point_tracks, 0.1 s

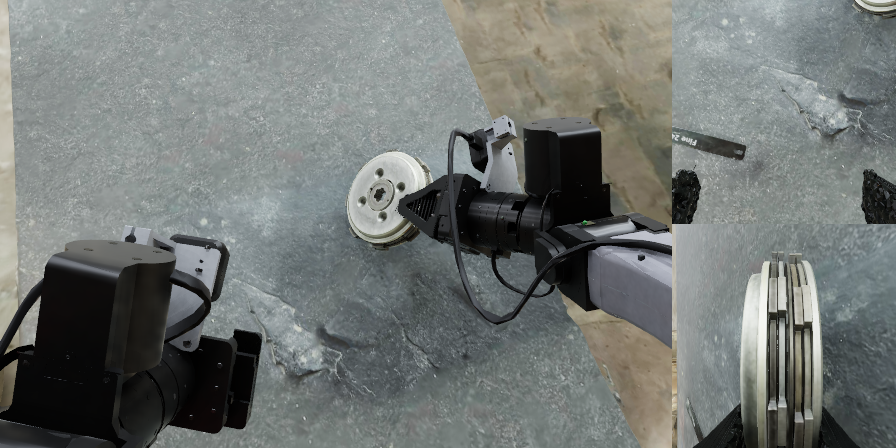R 89 -15 691, -69 -12 71, 67 26 69, 29. L -115 97 508, 9 -8 99, 98 16 -8, 82. Camera 700, 0 -42 -91
0: (510.8, 222.6, 0.606)
1: (401.9, 203.9, 0.674)
2: (427.6, 216.2, 0.708)
10: (135.4, 392.9, 0.389)
11: (256.0, 352.8, 0.504)
12: (137.0, 330.9, 0.512)

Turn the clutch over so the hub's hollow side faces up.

0: (501.5, 207.1, 0.583)
1: (397.9, 183.7, 0.658)
2: (408.8, 187.5, 0.673)
10: (132.2, 395.4, 0.386)
11: (252.9, 351.7, 0.502)
12: (133.4, 330.8, 0.509)
